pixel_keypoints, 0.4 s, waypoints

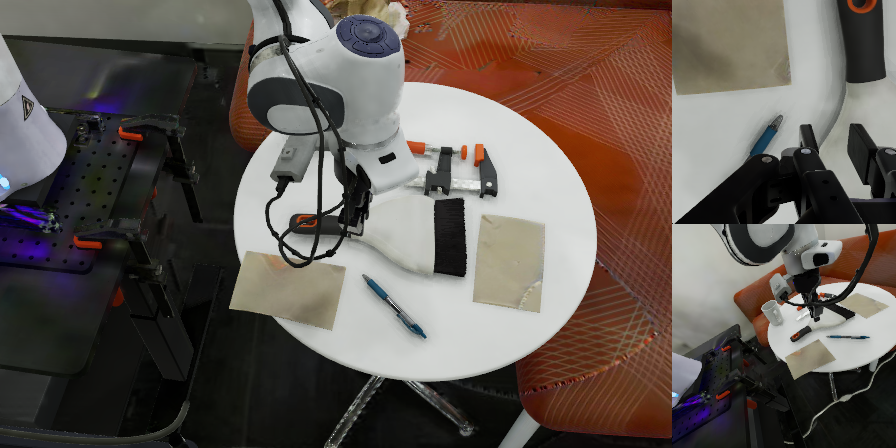R 34 -5 1004, 0 58 82, 30 -78 55, 28. Camera 931, 0 -57 -82

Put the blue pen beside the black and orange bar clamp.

R555486470539571478560545469
